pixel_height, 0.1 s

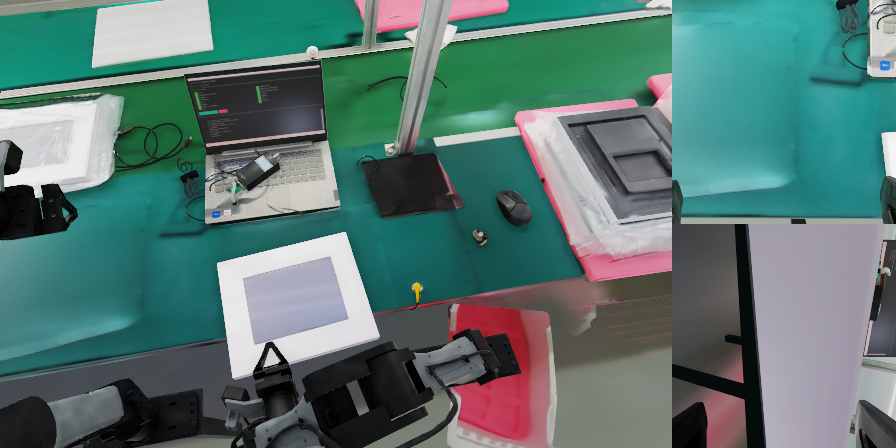R -127 820 144, -24 40 89, -10 -92 38, 72. L -452 503 292, -9 88 47, 98 0 20, 97. Camera 817, 0 87 49, 100 0 0

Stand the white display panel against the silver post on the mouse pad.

R273352010503497497501 L035218313500500500501
